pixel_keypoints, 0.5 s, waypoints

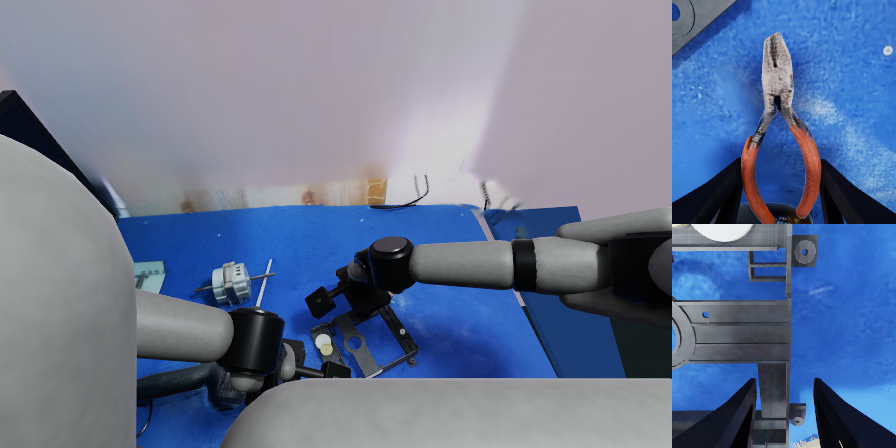R 50 173 681, 0 69 73, -45 -65 61, 36. L -89 280 555, -1 69 72, -15 71 -69, 46. Base. Camera 643, 0 -69 -73

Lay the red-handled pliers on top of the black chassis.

R538541470541615472524579478 L447686485452740519459723459 B500500500
